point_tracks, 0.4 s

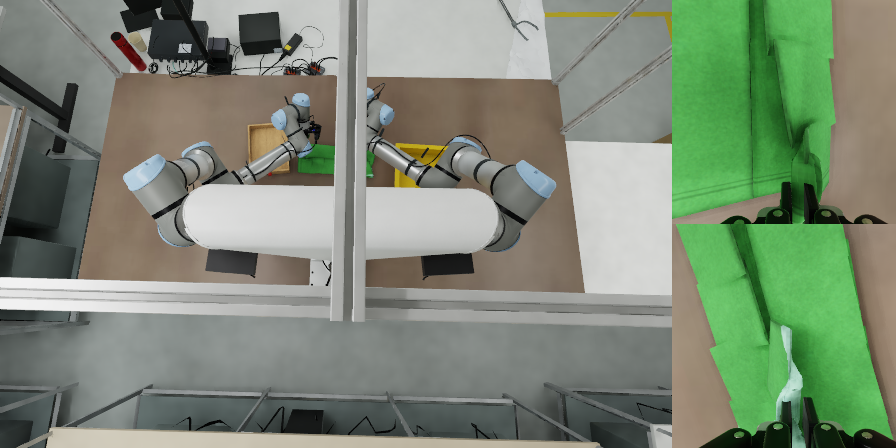R 116 -374 1707, -3 63 77, 34 -72 61, 11. L -169 -351 1707, -4 63 78, -9 77 -63, 12. Camera 1655, 0 -21 -98
0: (360.9, 130.7, 1.614)
1: (357.9, 152.5, 1.697)
2: (359.7, 148.9, 1.716)
10: (302.0, 135.7, 1.614)
11: (302.4, 157.3, 1.698)
12: (303.4, 153.3, 1.717)

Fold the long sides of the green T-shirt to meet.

0: (360.6, 129.8, 1.629)
1: (356.9, 153.0, 1.704)
2: (360.0, 147.0, 1.737)
10: (302.2, 134.5, 1.620)
11: (302.3, 157.7, 1.695)
12: (303.9, 151.2, 1.729)
